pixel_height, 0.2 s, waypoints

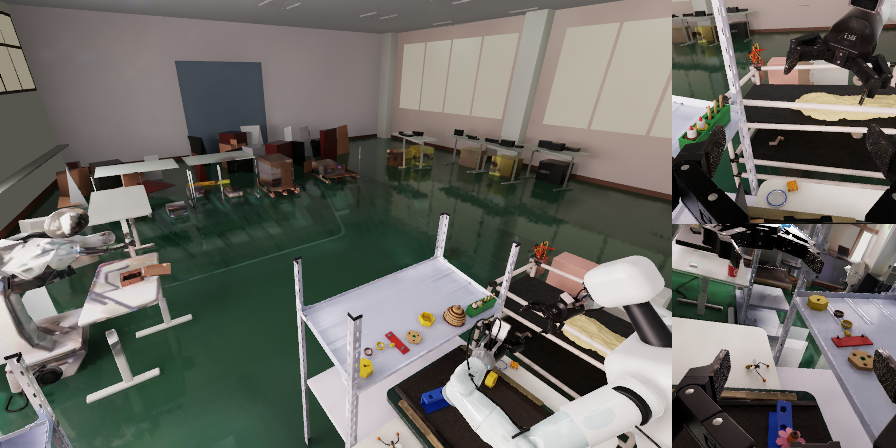R 774 901 1016, -95 14 -28, -31 -29 91, 98. L 662 880 959, 71 7 71, 70 7 -71, 98. Camera 1421, 0 42 91, 100 0 0

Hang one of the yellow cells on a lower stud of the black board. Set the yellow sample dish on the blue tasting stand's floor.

R525331463527504499489 L494331517493486502500
